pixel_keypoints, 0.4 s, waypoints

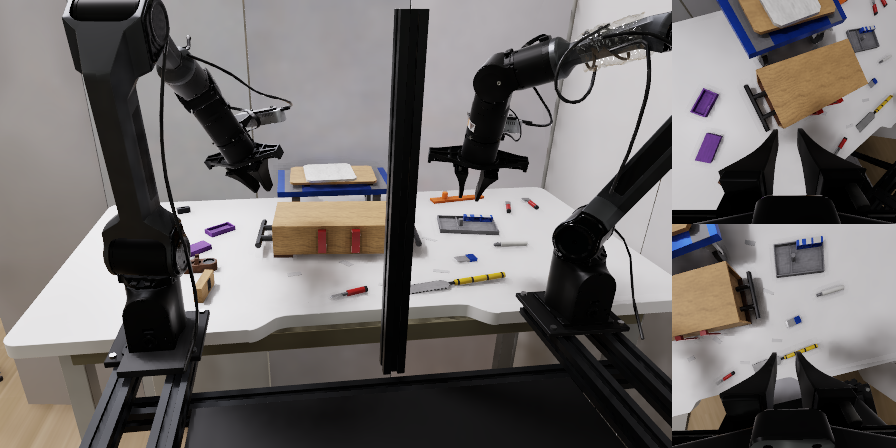R 239 -58 893, -1 74 68, 99 12 -11, 23. L -144 -77 964, 38 67 64, 88 -6 -46, 24. Camera 475, 0 -92 -40

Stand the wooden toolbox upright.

R588406547577480549597482545 L401407519427481526409482513
